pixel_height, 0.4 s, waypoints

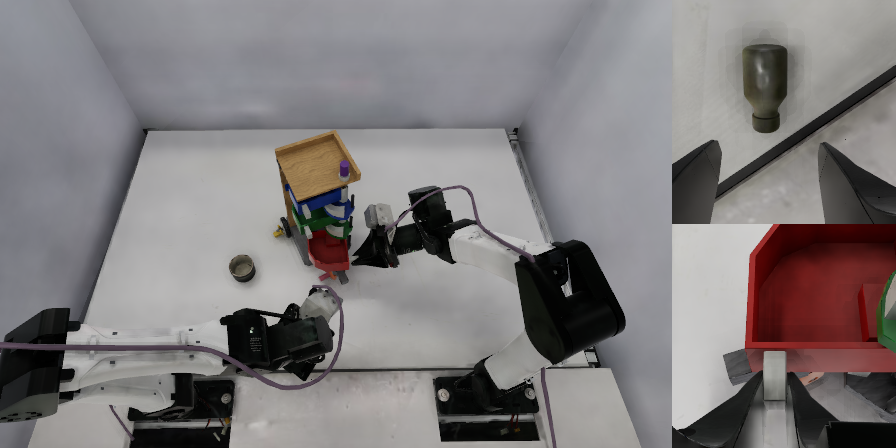R 52 744 373, -95 30 -10, -10 0 99, 10. L -61 785 188, 29 87 39, 81 -1 -59, 48. Camera 852, 1 85 53, 100 -1 0

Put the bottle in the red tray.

R358259108501490504490 L300350063502498501501
